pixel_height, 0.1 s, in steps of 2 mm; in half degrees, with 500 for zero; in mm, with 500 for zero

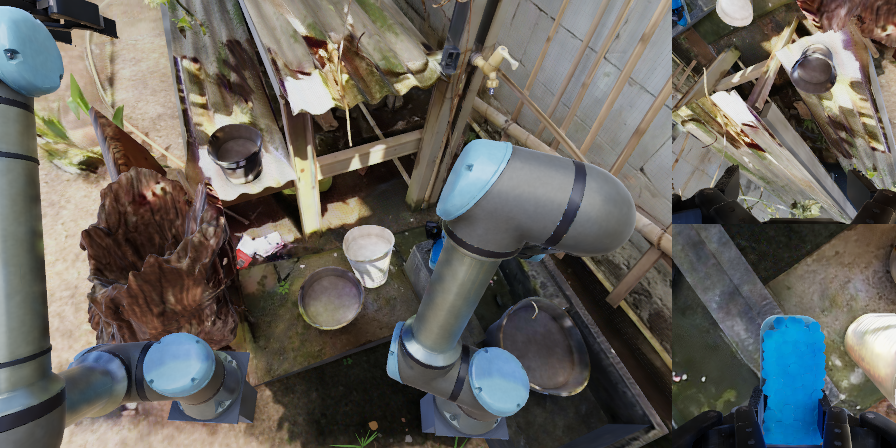R 317 1004 587, -3 100 2, -96 -4 28, 44. L -373 314 557, 32 68 66, -95 24 21, 88. Camera 1269, -1 83 55, 100 1 0

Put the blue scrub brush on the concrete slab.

R425254127498515499460 L092034478500500500500
